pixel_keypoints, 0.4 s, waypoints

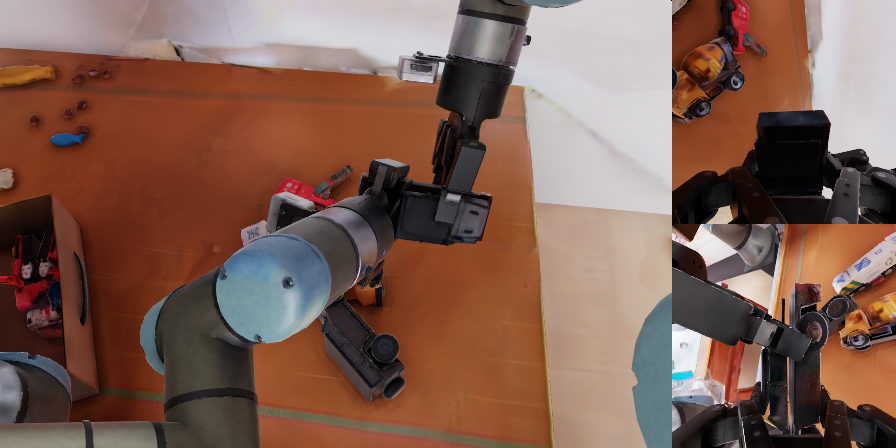R 127 -22 694, -19 92 35, 0 -36 93, 50. L 73 -20 701, 41 -24 88, 21 -92 -35, 66. Camera 856, -5 -52 -85

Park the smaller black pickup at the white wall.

R632326500611490489599456510 L523513500565450510556501490
